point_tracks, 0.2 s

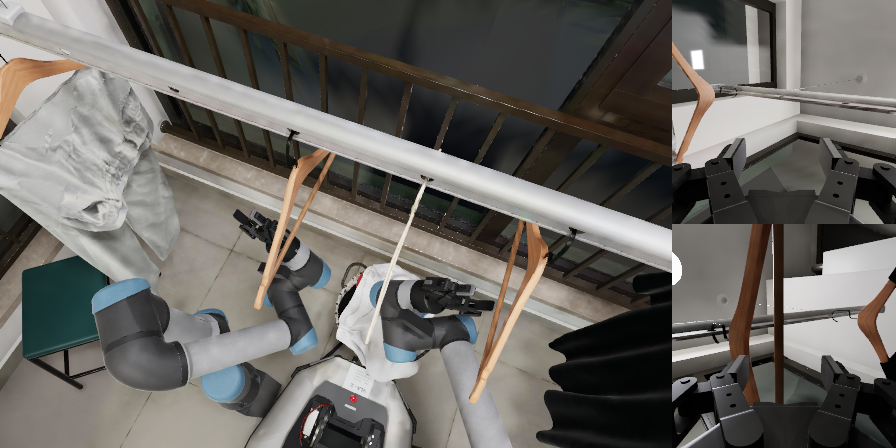R 282 147 851, 57 -11 -81, 72 54 44, 60. L -204 -19 988, -55 -55 -63, 74 3 -67, 60. Camera 1942, 0 -42 -91
0: (432.9, 296.7, 0.948)
1: (466.8, 288.7, 0.833)
2: (490.2, 307.4, 0.868)
10: (280.0, 243.1, 1.064)
11: (257.8, 216.2, 0.961)
12: (236.8, 215.5, 1.015)

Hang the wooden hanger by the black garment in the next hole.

0: (421.2, 299.5, 0.995)
1: (451.6, 292.2, 0.880)
2: (474.5, 309.8, 0.915)
10: (280.0, 243.1, 1.064)
11: (257.8, 216.2, 0.961)
12: (236.8, 215.6, 1.015)
